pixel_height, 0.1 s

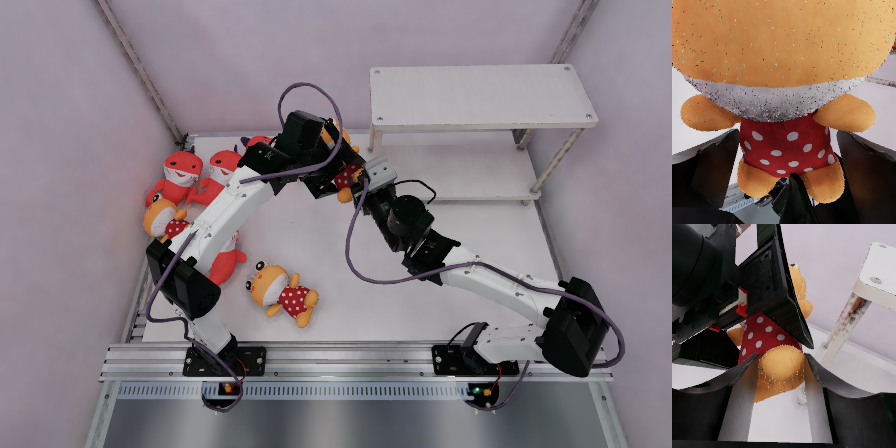R 33 647 498, -42 -6 91, 90 -17 41, 41. L 4 677 530, 49 66 56, 67 -70 24, 90. Camera 958, -3 86 50, 100 3 0

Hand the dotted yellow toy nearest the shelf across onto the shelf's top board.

R361175315501500501459 L338172302500500500501
